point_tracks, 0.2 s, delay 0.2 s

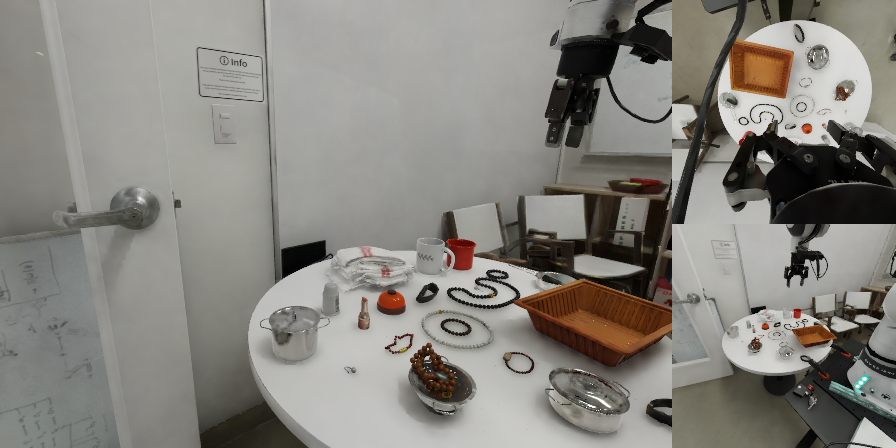R 397 -135 596, -7 95 31, -79 13 -60, 82. Camera 403, 1 -97 -25
0: (581.4, 73.3, 0.559)
1: (572.3, 147.3, 0.626)
2: (549.4, 147.2, 0.565)

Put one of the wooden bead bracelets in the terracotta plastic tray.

0: (545.8, 118.1, 0.595)
1: (537.1, 184.9, 0.642)
2: (522.4, 185.8, 0.618)
